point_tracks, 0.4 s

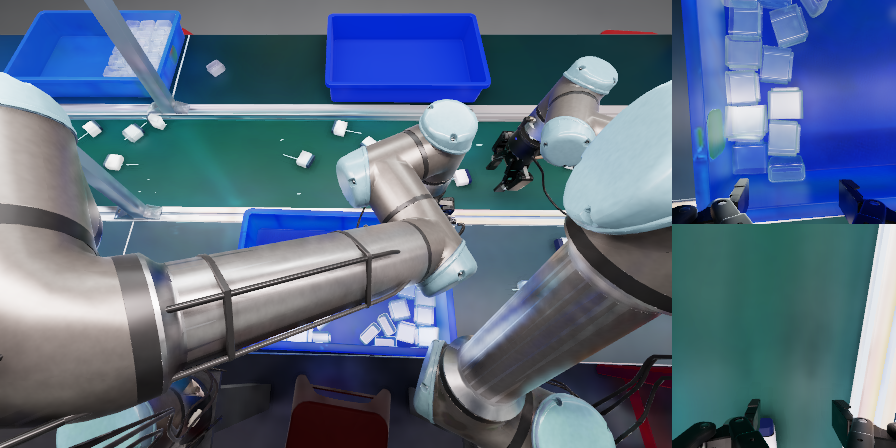R 400 -115 848, -13 45 88, 8 89 -45, 62. L 155 -4 730, 1 41 91, -99 -10 6, 75. Camera 765, -1 -41 -91
0: (524.7, 146.9, 0.742)
1: (490.5, 164.8, 0.866)
2: (500.1, 192.1, 0.830)
10: (419.7, 194.8, 0.620)
11: (385.6, 220.0, 0.732)
12: (430.0, 224.4, 0.727)

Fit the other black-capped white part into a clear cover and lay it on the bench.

0: (493.7, 137.9, 0.756)
1: (466.2, 155.3, 0.881)
2: (474.6, 182.2, 0.847)
10: (419.7, 194.9, 0.620)
11: (385.6, 220.0, 0.732)
12: (430.2, 224.5, 0.727)
